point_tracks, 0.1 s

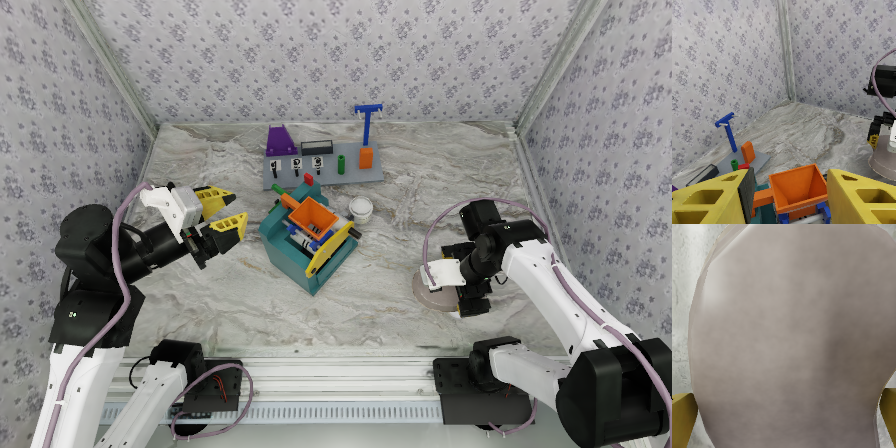R 261 133 800, -11 45 89, -14 -89 44, 93. L -157 -24 566, 81 -48 35, 58 74 -33, 36. Camera 855, -1 -50 -86
0: (480.5, 265.5, 0.694)
1: (462.9, 310.4, 0.775)
2: (448.3, 260.7, 0.824)
10: (158.6, 247.1, 0.524)
11: (243.4, 221.9, 0.557)
12: (225.7, 195.5, 0.575)

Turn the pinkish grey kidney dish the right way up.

0: (472.3, 257.0, 0.691)
1: (444.6, 299.7, 0.774)
2: (434.9, 252.6, 0.817)
10: (158.5, 247.0, 0.524)
11: (243.4, 221.9, 0.557)
12: (225.7, 195.4, 0.575)
